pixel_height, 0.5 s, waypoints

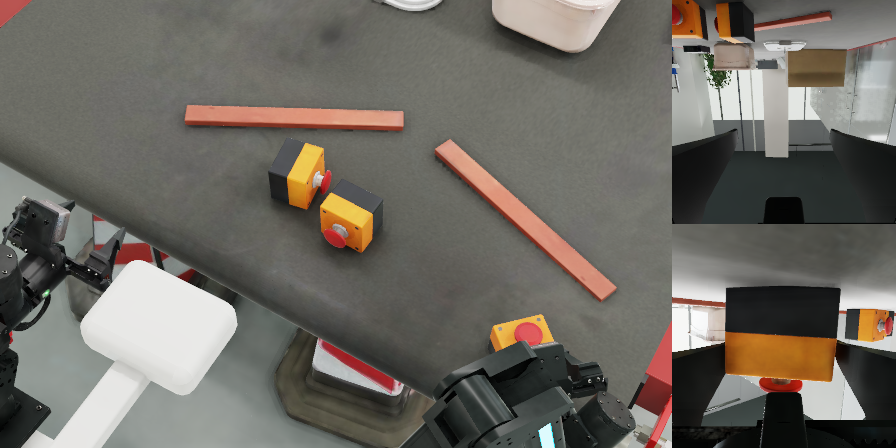R 270 1312 712, -17 28 94, -98 5 -19, 83. L -328 1154 833, 51 12 85, -86 0 52, 84. Camera 1350, 0 81 58, 100 0 0

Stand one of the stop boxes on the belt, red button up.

R529357046500500500501 L104205224490503502500
